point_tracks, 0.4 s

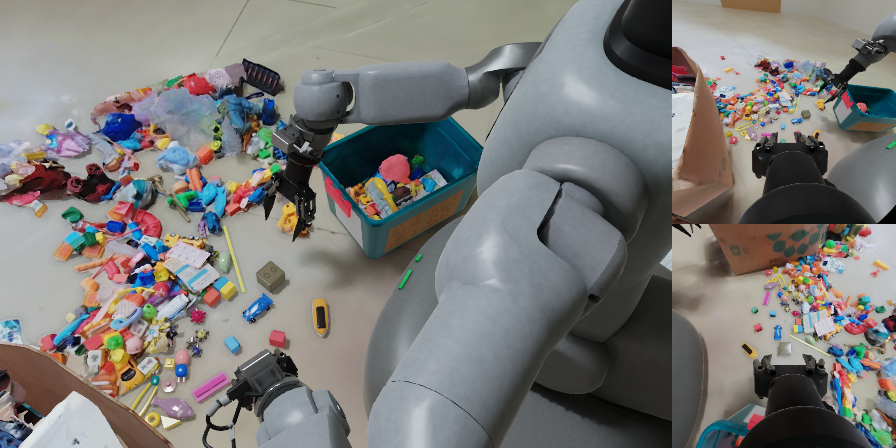R -110 6 1269, -29 76 58, -74 -56 37, 75. L -132 216 992, -33 -6 94, 81 -53 25, 37. Camera 1202, 0 -58 -82
0: (295.7, 179.1, 1.198)
1: (297.7, 240.8, 1.251)
2: (264.1, 214.0, 1.286)
10: (269.0, 385.0, 0.879)
11: (266.8, 351.6, 0.999)
12: (235.8, 373.1, 0.985)

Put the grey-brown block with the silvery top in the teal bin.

0: (291.6, 204.1, 1.244)
1: (295.9, 261.8, 1.299)
2: (264.6, 235.9, 1.336)
10: (269.0, 385.1, 0.879)
11: (267.0, 351.6, 1.000)
12: (235.6, 373.3, 0.985)
